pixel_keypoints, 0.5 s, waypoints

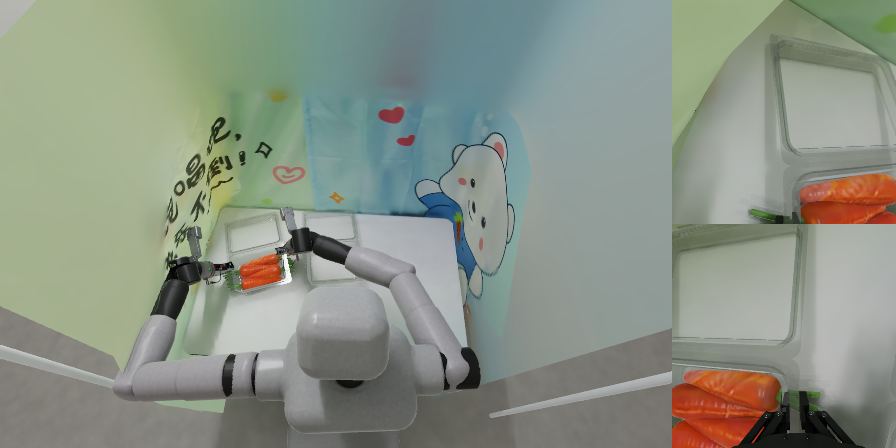R -197 109 1334, -35 24 90, 92 -7 38, 8. L -393 167 1302, 24 11 96, 90 -39 -19, 8. Camera 1259, 0 -50 -86

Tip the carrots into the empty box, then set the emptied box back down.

R456531476446537480450536477 L374565477396560480392563479
